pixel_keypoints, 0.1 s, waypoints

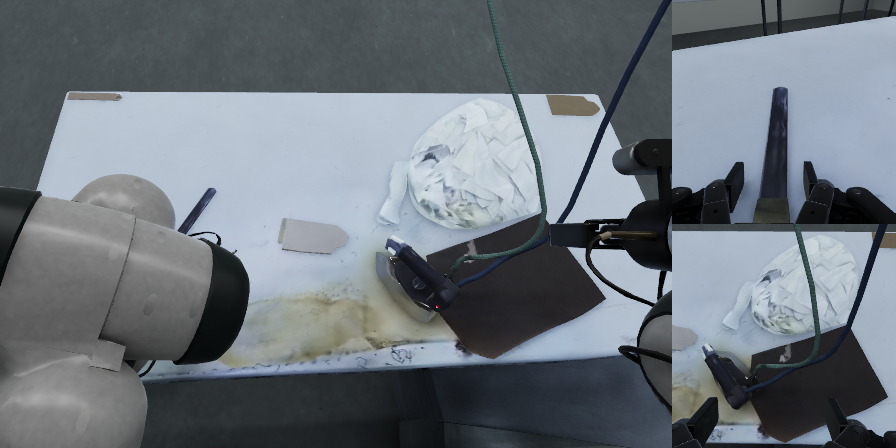R 331 11 571, -9 0 100, 100 -3 9, 89. L -364 47 923, 32 -49 81, 91 40 -11, 54. Camera 877, 7 -46 -89

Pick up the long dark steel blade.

L298581520344539521331531517
